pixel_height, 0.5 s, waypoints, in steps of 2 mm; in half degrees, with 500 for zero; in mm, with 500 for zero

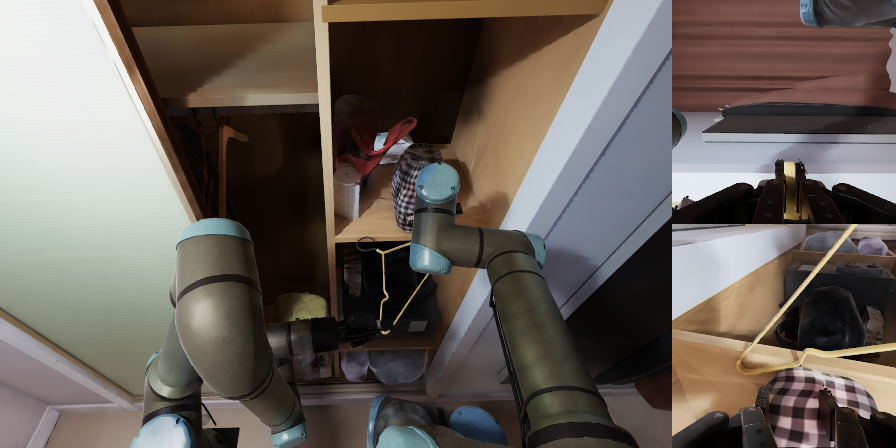R 241 636 605, 21 84 49, -97 26 -3, 43. L 101 701 341, 99 0 12, 0 100 0, 9. Camera 1962, -2 73 69, 100 2 0

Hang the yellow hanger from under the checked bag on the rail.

R431222663500500500501 L376341631500508501491
